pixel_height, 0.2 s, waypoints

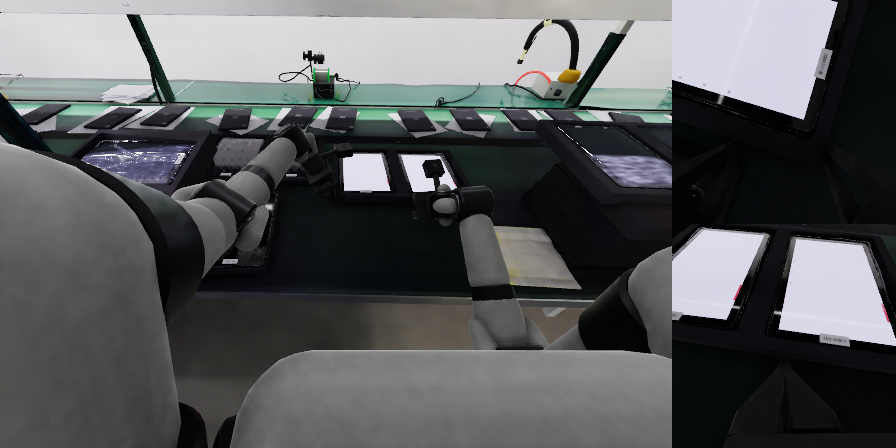R 240 481 538, -9 67 74, 99 0 13, 0. L -10 477 599, 46 89 9, 26 -4 -96, 90. Base. Camera 500, 0 72 69, 100 -1 0

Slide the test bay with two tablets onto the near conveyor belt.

R419204019501500500500 L332190022500500500499 B505491501
